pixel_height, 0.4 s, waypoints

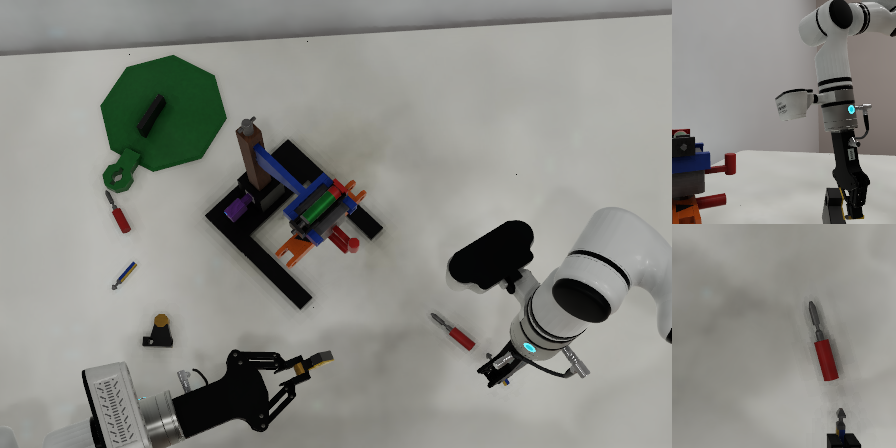R 198 1000 122, -7 99 -15, 84 14 53, 5. L -43 915 113, 91 16 39, 39 6 -92, 12. Camera 1038, 0 96 29, 100 0 0

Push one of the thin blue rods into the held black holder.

R502372038508403515495 L300370125501501499488
